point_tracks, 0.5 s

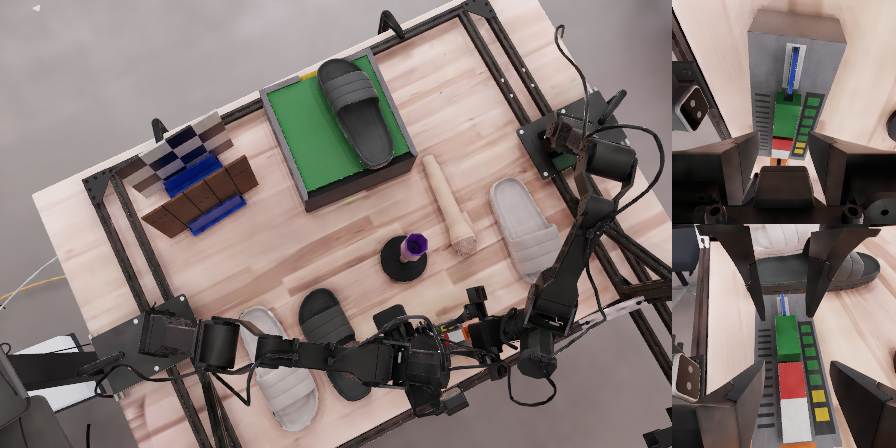R 227 225 1269, -79 29 54, -23 -96 17, 44. L 160 249 1274, 41 5 91, -39 -89 23, 40. Camera 1386, 1 -18 -98
0: (510.2, 327.0, 1.203)
1: (457.0, 355.7, 1.263)
2: (448.4, 323.4, 1.274)
10: (397.5, 359.4, 1.165)
11: (411.3, 336.8, 1.281)
12: (424.2, 365.4, 1.267)

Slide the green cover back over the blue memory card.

0: (510.2, 327.1, 1.204)
1: (457.0, 355.7, 1.263)
2: (448.4, 323.4, 1.274)
10: (397.6, 361.6, 1.169)
11: (413.8, 335.8, 1.282)
12: (424.5, 364.9, 1.272)
